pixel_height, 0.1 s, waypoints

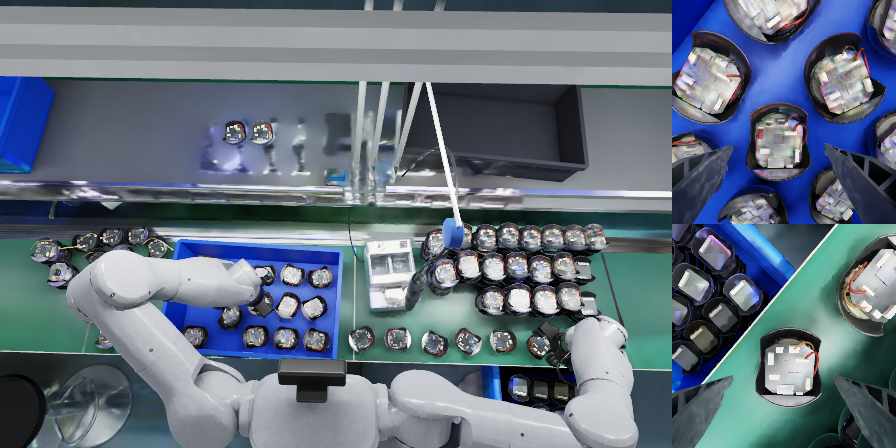R 595 1189 60, 0 100 0, -64 0 77, 82. L -248 1190 193, 1 100 0, 65 -1 -76, 78. Camera 1254, -1 94 35, 100 1 0

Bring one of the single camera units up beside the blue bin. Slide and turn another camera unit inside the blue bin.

R543347043500499500500 L259302043500501500499
